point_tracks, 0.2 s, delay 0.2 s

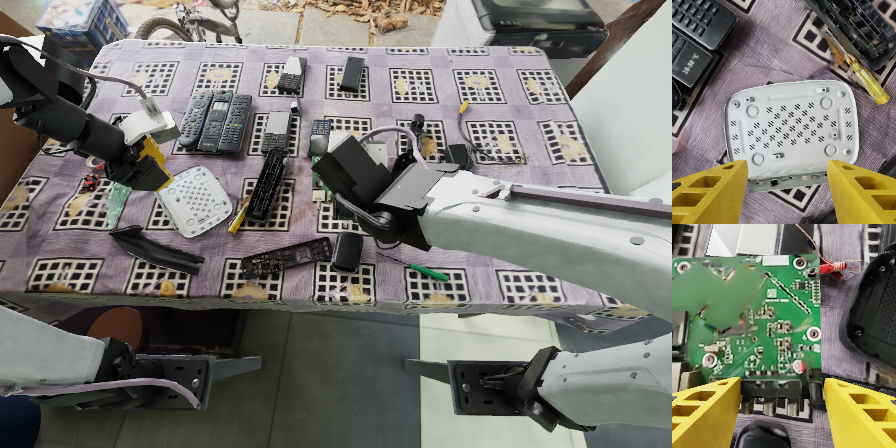R 48 -52 523, -3 -21 98, 100 -2 3, 54. L -329 -105 521, 33 24 91, 53 75 -39, 51. Camera 542, 0 -42 -91
0: (370.9, 206.4, 0.406)
1: (341.9, 197.1, 0.522)
2: (380.6, 196.6, 0.524)
10: (90.6, 134.8, 0.412)
11: (168.5, 181.8, 0.507)
12: (158.0, 156.6, 0.535)

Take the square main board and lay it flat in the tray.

0: (369.8, 191.9, 0.405)
1: (341.2, 191.2, 0.519)
2: (357.7, 185.9, 0.523)
10: (108.5, 129.9, 0.394)
11: (188.6, 180.3, 0.480)
12: (185.2, 150.9, 0.510)
